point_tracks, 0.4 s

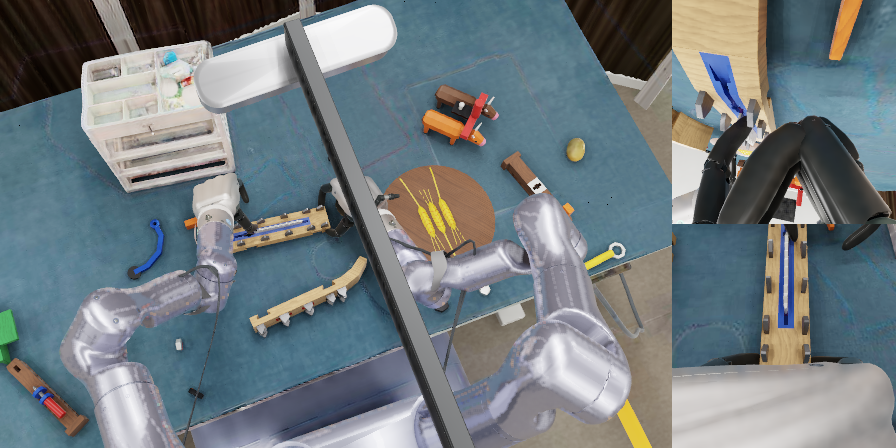R -18 -10 1338, -67 43 60, -28 -90 33, 44, tips -15 94 119, -32 126 144, -31 74 86, -43 74 67, -58 71 57. L -159 -20 1316, 65 22 73, -28 -82 50, 54, tips 24 89 127, 45 129 145, 34 77 77, 47 83 63, 62 81 51. Camera 1262, 0 -35 -94
0: (371.7, 188.4, 1.266)
1: (331.1, 234.1, 1.327)
2: (321.5, 203.0, 1.348)
3: (-0.015, 0.094, 0.119)
4: (-0.032, 0.126, 0.144)
5: (-0.031, 0.074, 0.086)
6: (-0.043, 0.074, 0.067)
7: (-0.058, 0.071, 0.057)
10: (196.7, 197.0, 1.229)
11: (244.3, 197.0, 1.334)
12: (253.2, 229.9, 1.298)
13: (0.024, 0.089, 0.127)
14: (0.045, 0.129, 0.145)
15: (0.034, 0.077, 0.077)
16: (0.047, 0.083, 0.063)
17: (0.062, 0.081, 0.051)

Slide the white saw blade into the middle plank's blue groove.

0: (371.7, 188.4, 1.266)
1: (327.8, 223.2, 1.334)
2: (324.8, 213.5, 1.341)
10: (203.6, 198.2, 1.232)
11: (251.5, 197.7, 1.338)
12: (260.5, 232.8, 1.297)
13: (0.023, 0.089, 0.126)
